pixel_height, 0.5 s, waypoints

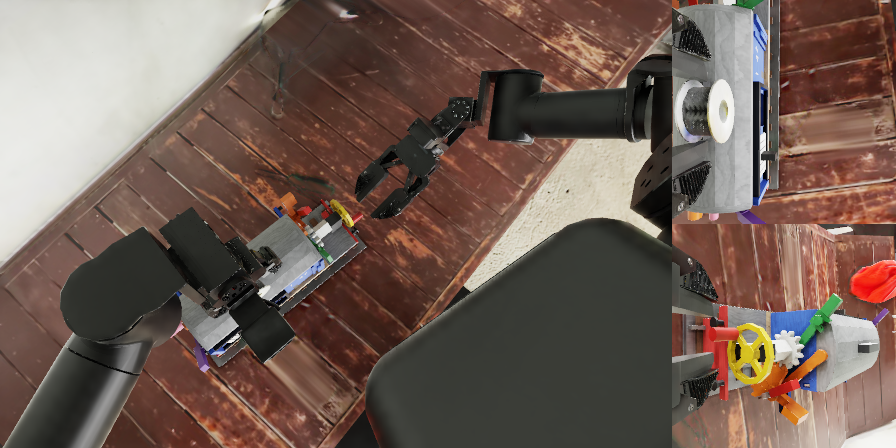R 66 840 274, -67 50 -55, -64 0 77, 34. L -141 704 92, 0 100 0, -77 0 -64, 54. Camera 953, 0 96 27, 100 0 0

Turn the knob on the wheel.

R360215100500500500499 L249286249500500500459
